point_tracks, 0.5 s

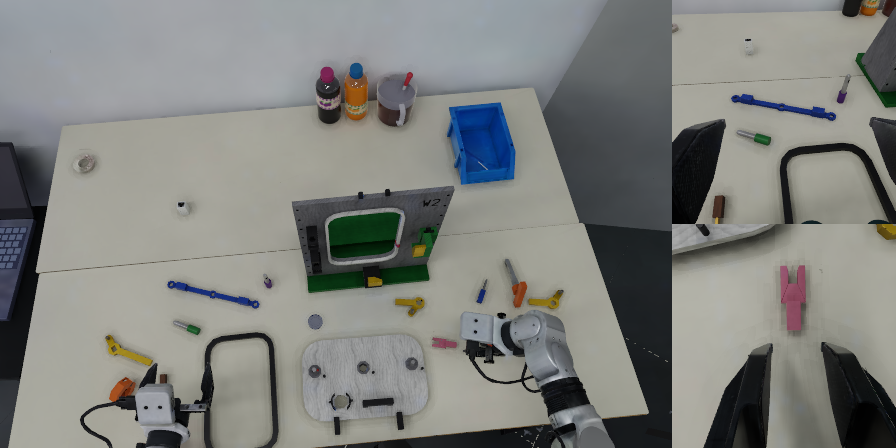R 254 227 968, -47 31 83, 15 -89 42, 27. L -252 238 823, 0 -70 71, 100 -2 -2, 83. Camera 1017, -2 -44 -90
0: (516.4, 334.3, 0.869)
1: (468.1, 355.0, 0.958)
2: (469.0, 330.4, 0.978)
10: (163.0, 444.5, 0.737)
11: (212.4, 369.5, 0.821)
12: (149.9, 370.3, 0.824)

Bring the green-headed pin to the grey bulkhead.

0: (516.8, 333.8, 0.868)
1: (468.2, 354.4, 0.957)
2: (469.2, 329.8, 0.977)
10: (160.4, 438.3, 0.742)
11: (201.5, 368.4, 0.832)
12: (164.3, 365.4, 0.832)
